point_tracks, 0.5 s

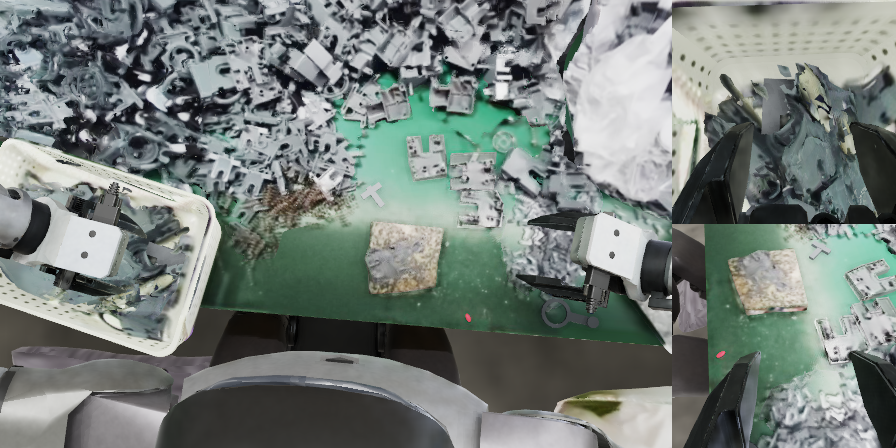R 203 27 642, -74 -10 66, 27 -95 16, 53. L -218 38 652, 50 32 80, -32 93 -17, 54. Camera 723, 0 -16 -99
0: (659.1, 267.4, 0.562)
1: (524.9, 284.6, 0.636)
2: (540.3, 216.9, 0.647)
10: (24.3, 223.7, 0.555)
11: (114.1, 294.3, 0.645)
12: (140.9, 227.5, 0.658)

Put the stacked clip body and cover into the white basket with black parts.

0: (659.1, 267.5, 0.562)
1: (524.8, 285.2, 0.636)
2: (540.5, 216.3, 0.647)
10: (-14.8, 208.8, 0.508)
11: (90.6, 287.0, 0.597)
12: (119.9, 213.8, 0.609)
